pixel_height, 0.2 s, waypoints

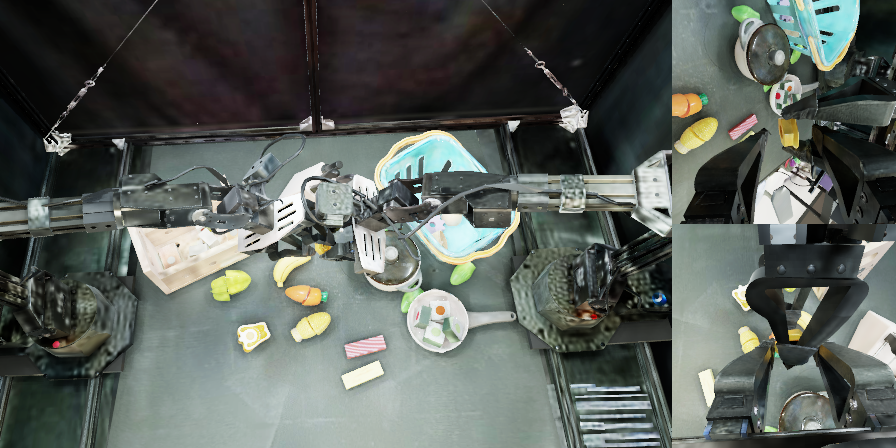R -20 754 307, -69 72 -4, -6 0 100, 30. L -26 751 305, 70 71 4, 71 -70 5, 37. Camera 973, 0 91 42, 100 0 0

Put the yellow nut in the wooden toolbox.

R325245220500500500489 L320248218500500501492
